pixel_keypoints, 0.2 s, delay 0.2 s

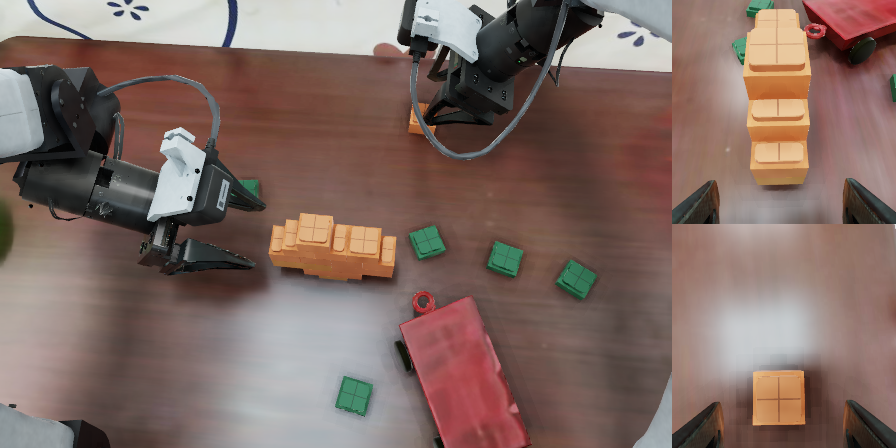R 115 -148 610, -50 24 83, 17 -92 37, 58. L -89 8 526, 85 29 44, -12 92 -38, 60. Camera 566, -3 -39 -92

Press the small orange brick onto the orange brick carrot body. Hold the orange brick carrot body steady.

R667256551588371543595296541 L313471533424584523438470530
